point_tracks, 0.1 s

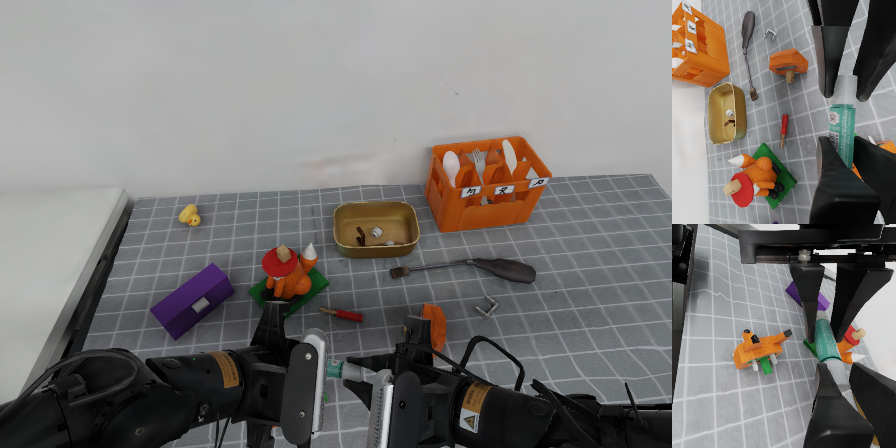R 24 169 426, -72 3 69, 12 -98 16, 18. L -29 166 443, 55 19 81, -11 98 -15, 19. Camera 616, -3 -66 -75
0: (458.0, 407.8, 0.343)
1: (355.4, 392.6, 0.423)
2: (359.0, 357.0, 0.429)
10: (232.1, 381.3, 0.346)
11: (309.4, 383.3, 0.440)
12: (313.3, 348.9, 0.446)

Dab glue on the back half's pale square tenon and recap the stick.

0: (448.9, 403.0, 0.345)
1: (347.3, 377.7, 0.424)
2: (349.4, 359.3, 0.427)
10: (241.6, 379.7, 0.339)
11: (321.9, 372.7, 0.433)
12: (324.1, 354.7, 0.436)
